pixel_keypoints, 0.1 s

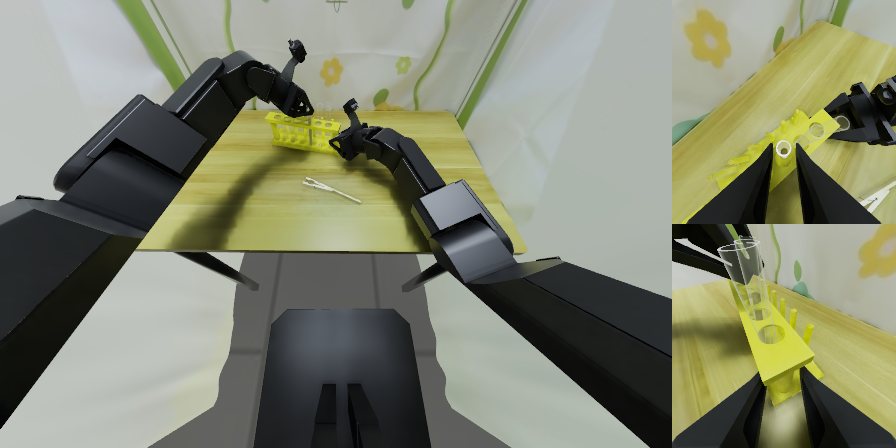R 0 -262 586, -70 -35 63, 66 -65 37, 37. L -80 -323 526, 59 -6 81, 61 69 -39, 26. Base. Camera 426, 1 -49 -87

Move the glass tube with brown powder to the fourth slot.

R531378496493382494507366500 L435296501477336497466323504
